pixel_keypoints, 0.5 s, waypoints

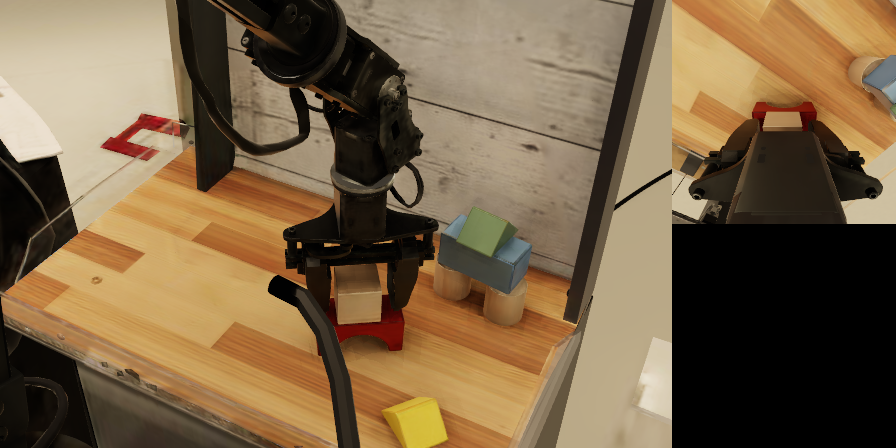R 16 45 600, 0 78 63, 100 -6 7, 42. Camera 456, 0 -79 -62

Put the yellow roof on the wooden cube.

R530323462473561464578546470
